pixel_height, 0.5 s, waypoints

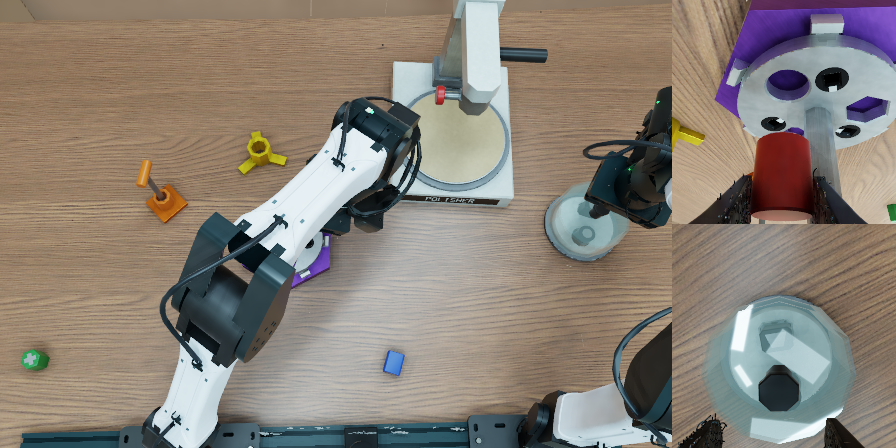R 406 775 310, 11 97 20, 88 0 -47, 43. L -43 800 303, -47 88 4, -7 1 -100, 25. Camera 903, 1 94 33, 100 -1 0

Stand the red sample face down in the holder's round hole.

R612200128500500500501 L304219068498499503475
